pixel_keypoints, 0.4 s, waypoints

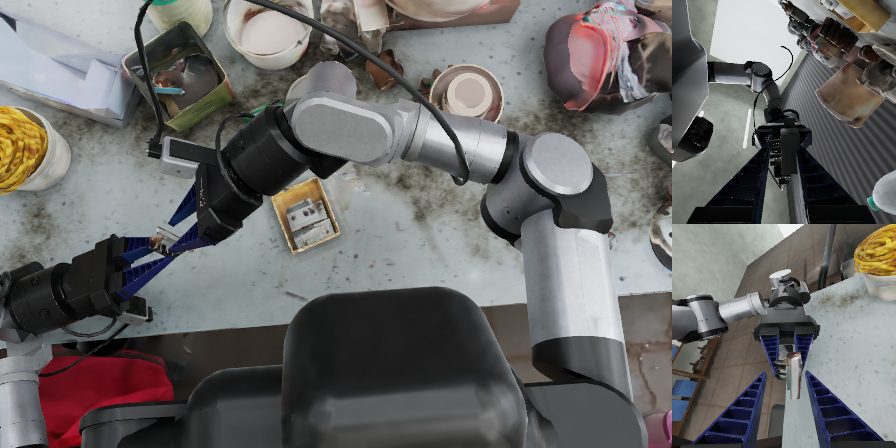R -218 13 821, -77 50 39, -18 -75 63, 45. L -236 38 850, 93 -34 -14, -18 -76 63, 30. Camera 1024, 0 -15 -99

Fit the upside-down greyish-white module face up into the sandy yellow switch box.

R391455511330554508330496512 L258582500332532489332549512
